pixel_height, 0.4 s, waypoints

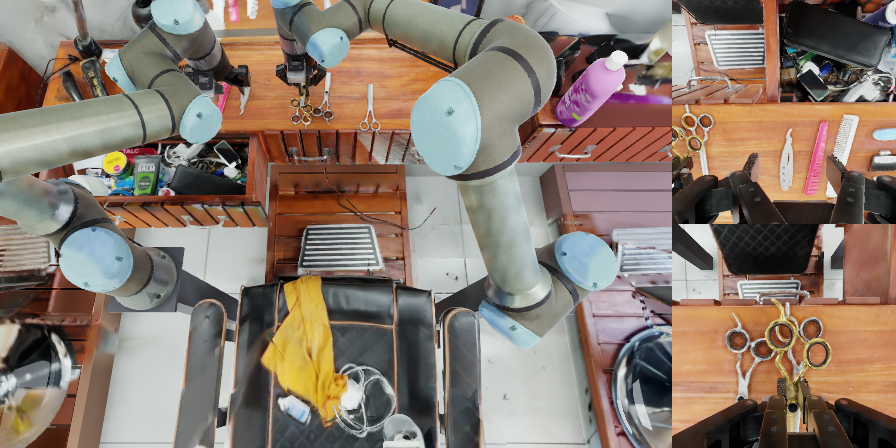R -96 894 687, 1 100 0, -100 1 0, 14. L -273 799 618, -1 97 24, -100 -1 1, 68. Camera 950, -1 95 32, 100 1 0

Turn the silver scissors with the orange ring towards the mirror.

R279094029500501500486 L183089196525496500520
